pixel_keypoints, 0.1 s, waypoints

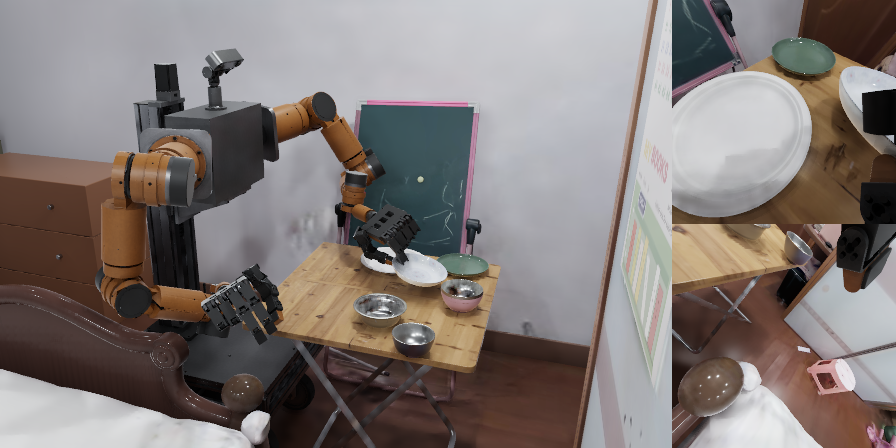R -155 244 1422, 72 69 0, 29 -30 91, 71, tips -95 -68 154, -118 -143 153, -94 -161 151, -38 -91 43, -19 -109 35. L 209 127 1930, 37 87 31, 82 -15 -55, 0, tips -100 86 136, -86 94 127, -44 76 99, -37 90 44, -18 109 35. Camera 862, 0 -94 -34

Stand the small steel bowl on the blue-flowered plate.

R421601486454662503459648484t500493494i520525497m520527497r500500499l500500499 L539510500555558500549559500t500500500i500501502m500500499r500500500l500500499
